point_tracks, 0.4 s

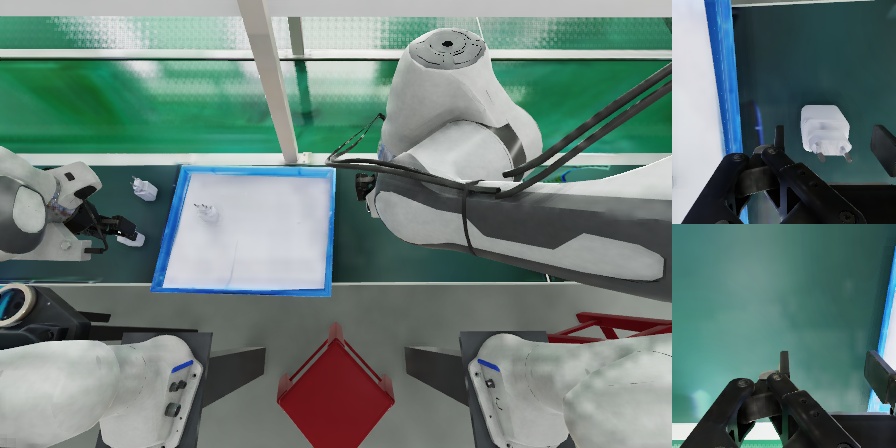R 104 -42 588, 0 37 93, -100 -2 1, 61. L -515 28 677, 0 37 93, -100 -3 1, 69. Camera 713, 0 -36 -93
0: (398.4, 172.6, 0.477)
1: (406.1, 204.0, 0.588)
2: (366.9, 203.4, 0.589)
10: (76.3, 216.1, 0.566)
11: (100.2, 235.4, 0.678)
12: (137.5, 236.6, 0.677)

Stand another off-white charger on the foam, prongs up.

0: (398.5, 172.7, 0.477)
1: (406.1, 204.1, 0.588)
2: (367.0, 203.4, 0.588)
10: (88.8, 219.9, 0.599)
11: (109.6, 237.6, 0.711)
12: (145.2, 238.7, 0.710)
